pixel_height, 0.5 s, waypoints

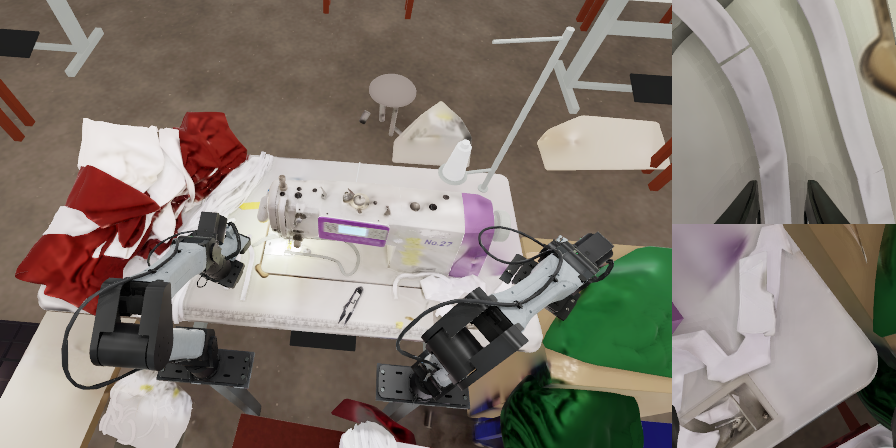R 455 814 348, 20 95 25, 77 1 -64, 98. L -251 942 435, 8 97 22, 92 1 -38, 22. Camera 964, 2 84 54, 100 -2 0

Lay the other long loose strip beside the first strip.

R531290150500500500501 L217264104504501498545
